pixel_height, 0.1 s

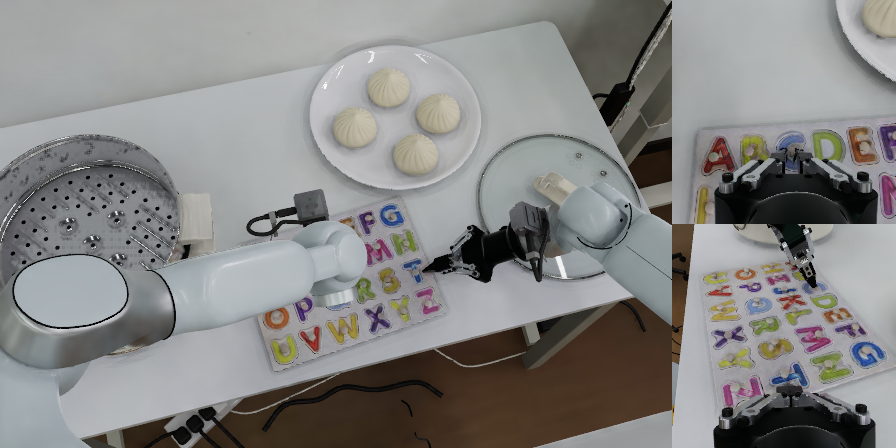R 152 1057 400, -72 70 -1, -2 -1 100, 0. L -54 1052 444, -13 89 43, 96 2 27, 8. Camera 1071, 0 91 42, 100 0 0

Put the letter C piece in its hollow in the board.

R427272011500500499500 L304245019500500500517
